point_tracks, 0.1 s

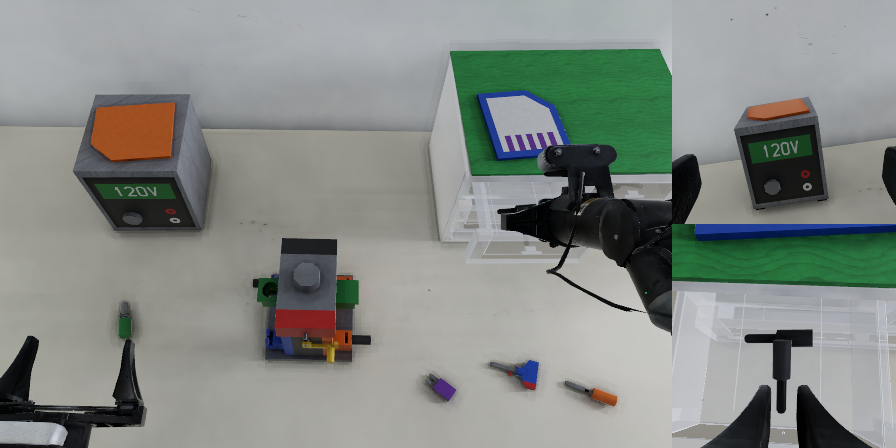R 285 -10 738, -5 -6 100, 100 -2 5, 13. L -292 144 614, 0 -89 45, 99 6 11, 99. Camera 865, 0 -51 -86
0: (589.6, 222.2, 0.618)
1: (532.7, 217.3, 0.737)
2: (556.1, 216.8, 0.738)
10: (53.9, 466.0, 0.560)
11: (133.7, 352.5, 0.621)
12: (24.1, 348.8, 0.608)

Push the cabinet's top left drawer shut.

0: (598.5, 271.5, 0.603)
1: (542.4, 238.5, 0.717)
2: (559.5, 238.0, 0.718)
10: (53.9, 466.0, 0.560)
11: (133.6, 352.5, 0.621)
12: (24.1, 348.7, 0.608)
